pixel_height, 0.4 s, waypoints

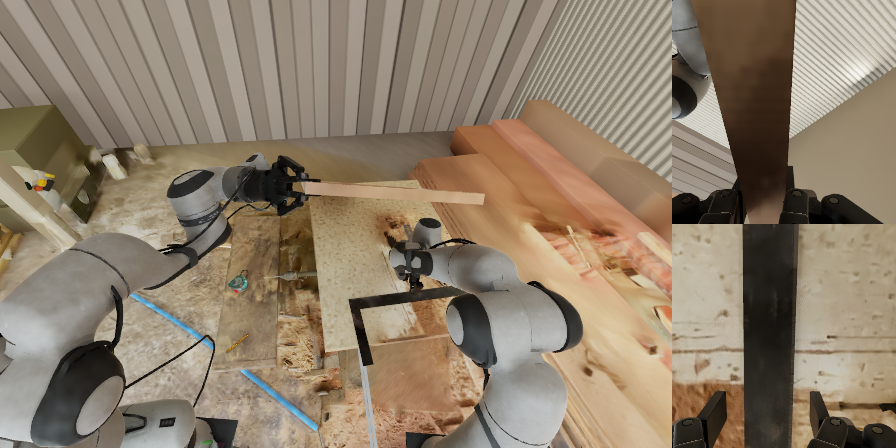R 318 1004 585, -1 100 -8, -18 8 98, 61. L -39 382 454, 88 -29 -37, 1 -77 64, 25. Camera 1112, 2 74 68, 100 -2 0

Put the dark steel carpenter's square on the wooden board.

R405293068503502500499 L310174757499499494475
